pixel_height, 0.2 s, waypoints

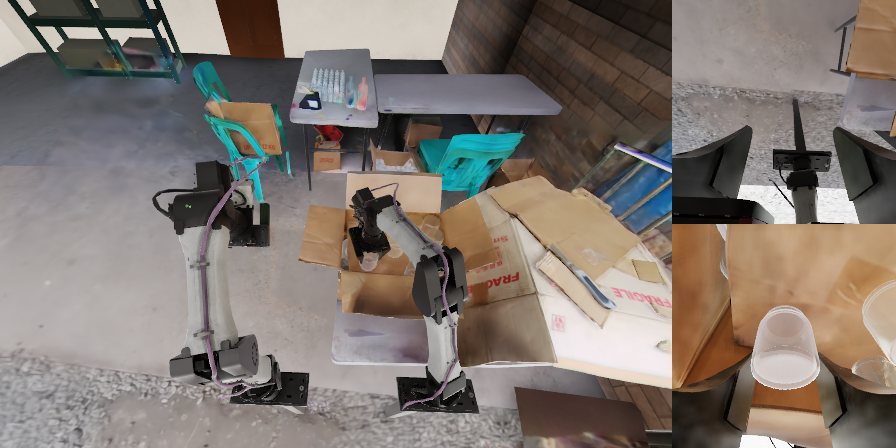R 111 766 460, -4 99 15, 97 1 24, 57. L -223 556 377, 0 87 50, 100 0 0, 87. Camera 958, 0 79 62, 100 0 0

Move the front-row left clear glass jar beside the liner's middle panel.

R370255203501502500481
